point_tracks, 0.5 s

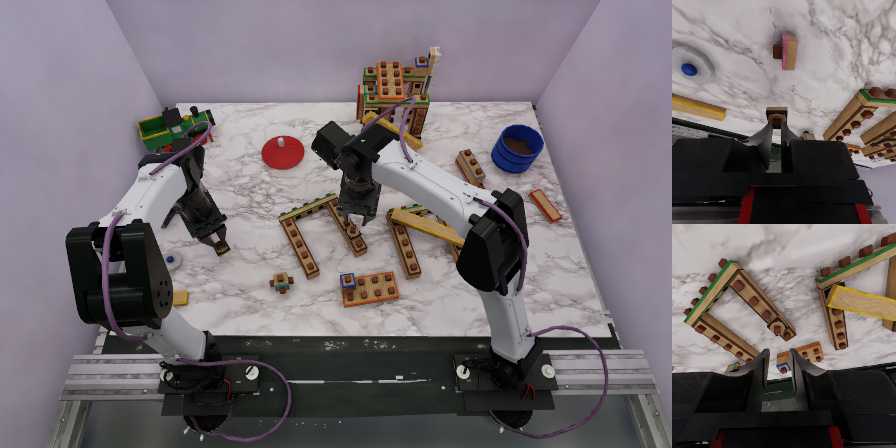R 44 -18 840, 5 24 97, 98 19 -10, 32. L -268 40 857, -1 44 90, 84 -48 24, 12. Camera 848, 0 -48 -88
0: (356.1, 199.6, 0.724)
1: (344.5, 213.9, 0.843)
2: (367.5, 218.3, 0.838)
10: (201.3, 217.5, 0.750)
11: (224.4, 238.3, 0.861)
12: (211.4, 245.3, 0.853)

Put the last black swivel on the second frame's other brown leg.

0: (356.1, 199.6, 0.724)
1: (344.4, 213.9, 0.843)
2: (367.6, 218.3, 0.838)
10: (236.2, 191.8, 0.756)
11: (251.5, 218.0, 0.865)
12: (243.5, 221.8, 0.860)
